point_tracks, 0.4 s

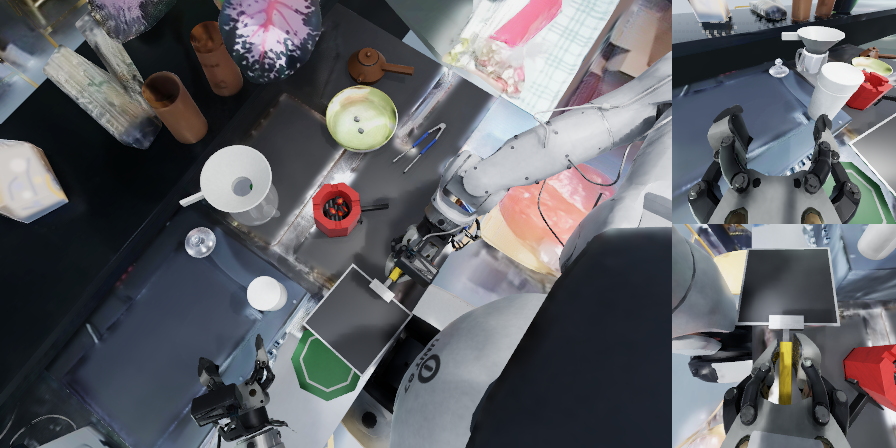R 118 106 763, -51 74 44, -77 -62 16, 17. L -189 226 681, -37 -84 41, 93 -37 9, 90. Camera 885, 0 -24 -97
0: (430.7, 233.0, 0.710)
1: (401.4, 281.9, 0.760)
2: (386.9, 270.2, 0.765)
10: (250.6, 417.1, 0.633)
11: (260.8, 336.4, 0.686)
12: (203.5, 360.1, 0.677)

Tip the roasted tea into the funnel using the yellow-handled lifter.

0: (397.8, 268.4, 0.729)
1: (372.4, 312.1, 0.783)
2: (364.4, 306.6, 0.786)
10: (250.6, 417.1, 0.633)
11: (260.9, 336.4, 0.687)
12: (203.6, 360.2, 0.677)
